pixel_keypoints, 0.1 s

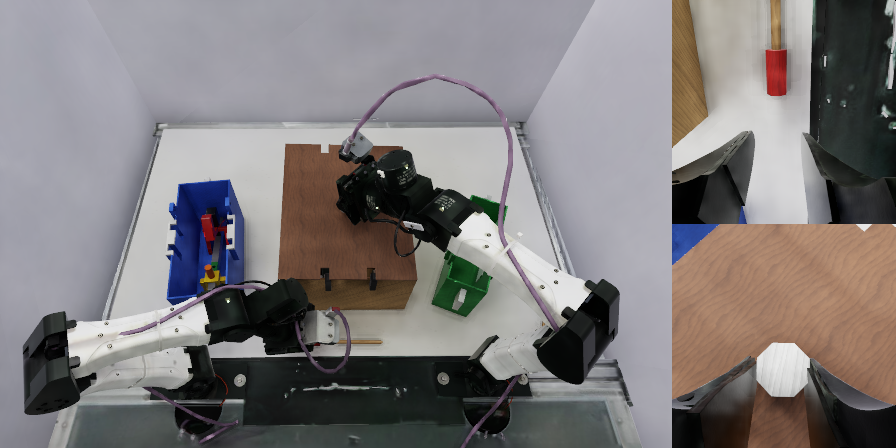R 24 -55 821, -63 -28 72, 70 -62 37, 32. L -90 238 865, 48 38 79, 0 90 -43, 37. Camera 944, 0 -51 -86

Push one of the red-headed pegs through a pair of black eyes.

R556481495509462503516453489 L429651516462691512464646515
